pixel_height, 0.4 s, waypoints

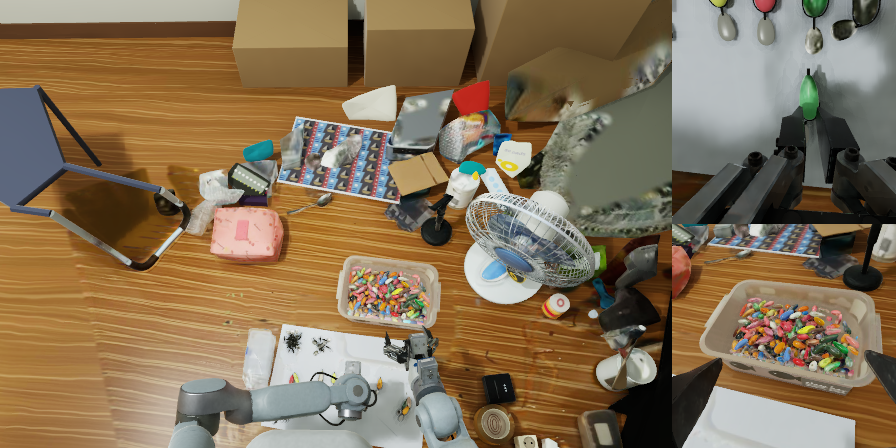R 159 1326 356, -15 56 82, 99 3 15, 101. L 11 1533 176, 0 100 0, 100 0 -7, 10. Camera 1560, -2 89 46, 100 2 0

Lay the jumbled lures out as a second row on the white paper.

L352408017500500500496
